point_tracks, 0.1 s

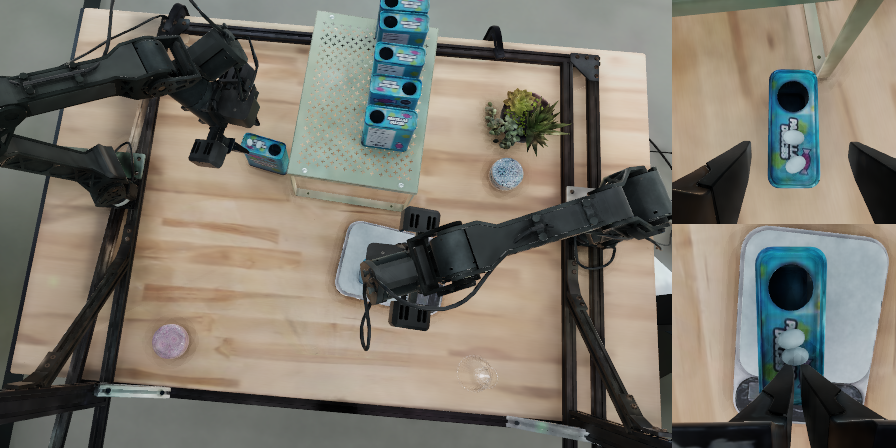R 111 79 873, -17 15 97, 14 -97 18, 4. L -157 -158 929, 46 34 82, -28 93 -22, 53. Camera 1010, 1 -21 -98
0: (426.5, 265.7, 0.756)
1: (401.2, 278.0, 0.871)
2: (402.9, 264.0, 0.875)
10: (203.3, 100.4, 0.831)
11: (241.6, 154.5, 0.921)
12: (254.7, 117.9, 0.937)

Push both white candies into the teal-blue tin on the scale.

0: (418.6, 264.5, 0.757)
1: (394.6, 276.6, 0.871)
2: (396.2, 263.4, 0.875)
10: (203.3, 100.4, 0.831)
11: (241.6, 154.7, 0.921)
12: (254.9, 117.6, 0.937)
